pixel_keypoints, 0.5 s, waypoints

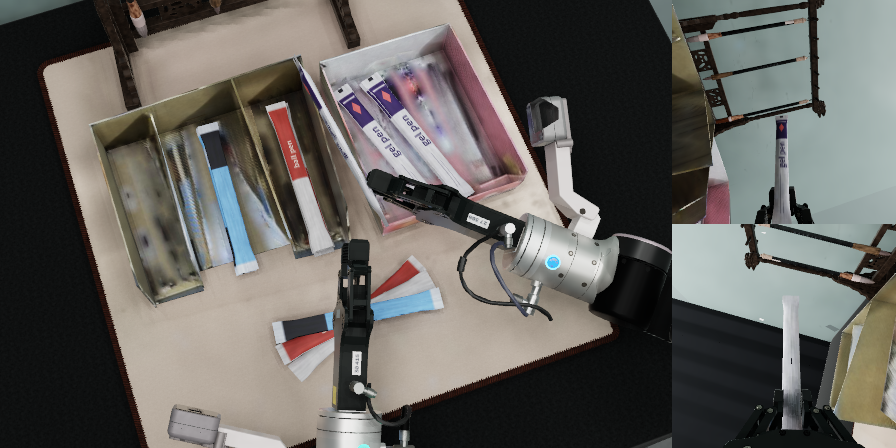R 38 -39 894, -93 -37 -6, -9 7 99, 17. L 17 27 880, 4 -99 11, 14 -10 -99, 34. Camera 1000, 0 -33 -95

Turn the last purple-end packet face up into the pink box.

R656506496539430498535436493 L518736504527533501518540506
